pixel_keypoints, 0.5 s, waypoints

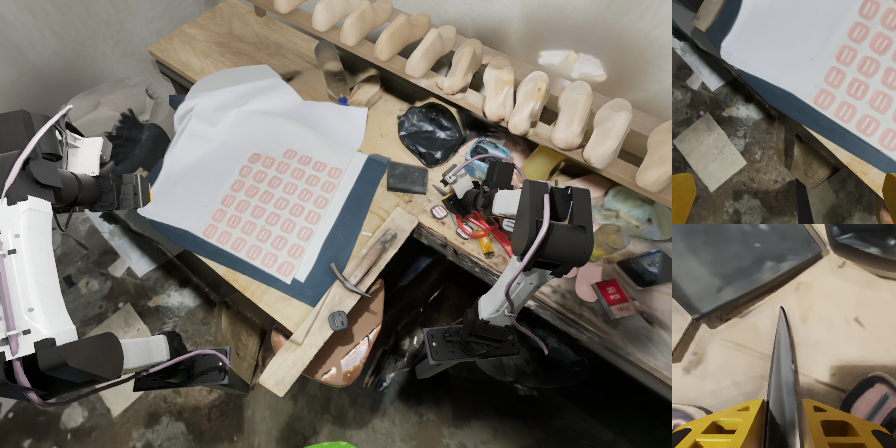R 325 -78 1009, -32 -17 93, 75 -65 13, 17. L -423 -54 673, -5 0 100, 100 -8 5, 94. Camera 864, -1 -49 -87

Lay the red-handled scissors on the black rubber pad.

R635461458606451465613446461 L236449500
